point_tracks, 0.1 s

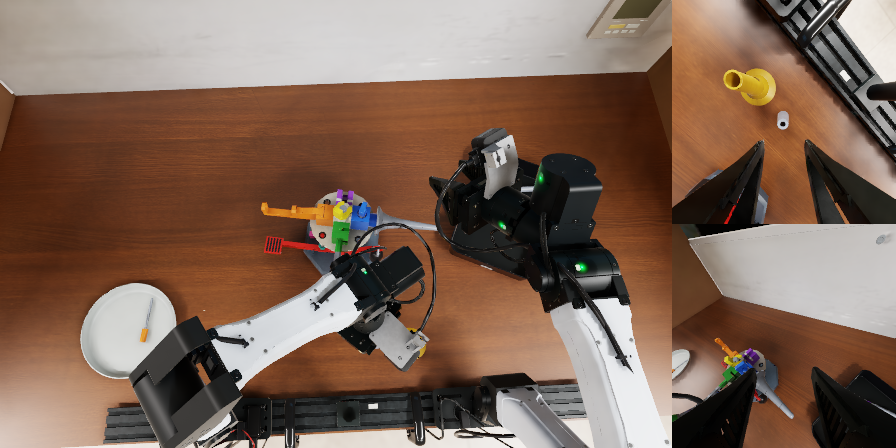R 175 -74 668, -53 -51 68, 83 -46 31, 57. L 69 197 790, 20 51 84, -65 71 -28, 42. Camera 903, 0 -37 -93
0: (513.9, 213.9, 0.586)
1: (431.4, 186.2, 0.656)
2: (469.3, 164.9, 0.680)
10: (364.8, 309.8, 0.690)
11: (363.5, 346.3, 0.781)
12: (384.9, 319.8, 0.799)

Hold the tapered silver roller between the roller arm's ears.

0: (504.3, 215.0, 0.596)
1: (423.7, 192.9, 0.671)
2: (458.1, 158.0, 0.675)
10: (364.9, 309.5, 0.690)
11: (363.4, 346.3, 0.781)
12: (385.0, 319.5, 0.799)
